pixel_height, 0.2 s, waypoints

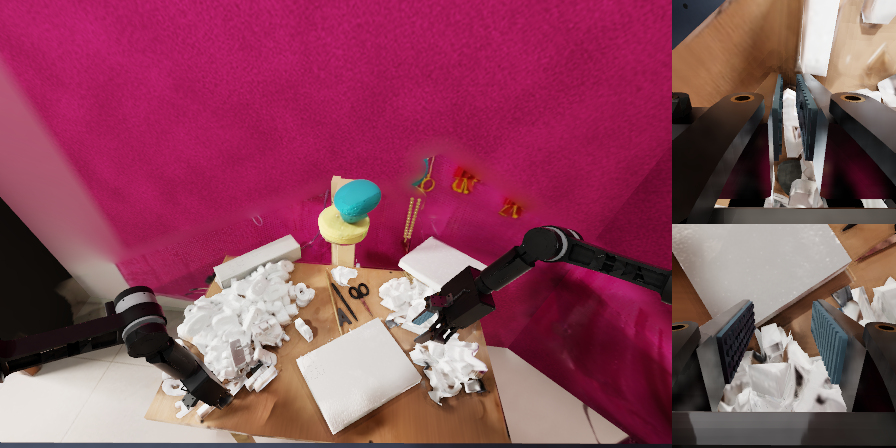R 206 712 387, -44 90 2, 7 1 100, 40. L -257 816 272, 9 99 10, -76 1 65, 9. Base. Camera 838, 0 68 73, 100 -1 0

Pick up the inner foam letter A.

R420330126500500500502 L225397024500501500493 B500500500
